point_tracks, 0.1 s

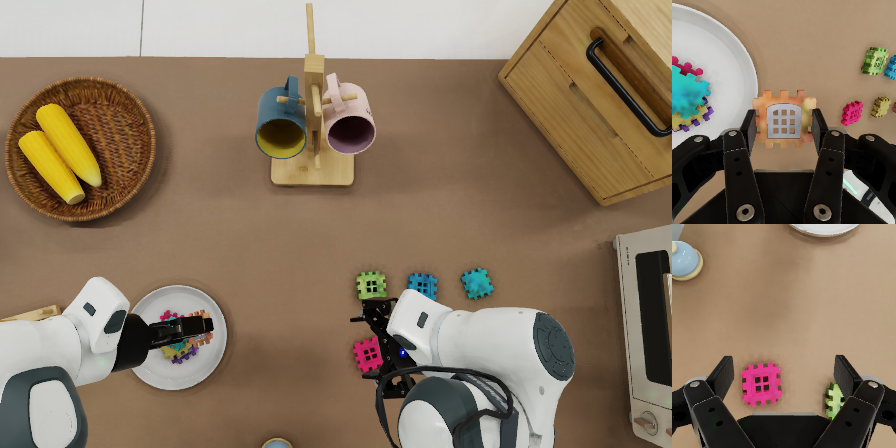R 40 201 766, -55 21 81, -20 -97 12, 87. L -225 168 751, 49 6 87, 84 -30 -46, 51. Camera 911, 1 -15 -99
0: (409.9, 346.6, 0.670)
1: (367.0, 379.9, 0.760)
2: (353.6, 314.1, 0.773)
10: (130.1, 340.5, 0.647)
11: (211.5, 324.5, 0.735)
12: (180.5, 333.1, 0.767)

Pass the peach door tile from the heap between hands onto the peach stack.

0: (419.8, 330.3, 0.657)
1: (361.4, 368.7, 0.730)
2: (348.8, 300.0, 0.740)
10: (135.1, 335.0, 0.632)
11: (224.4, 321.0, 0.697)
12: (203.8, 325.4, 0.739)
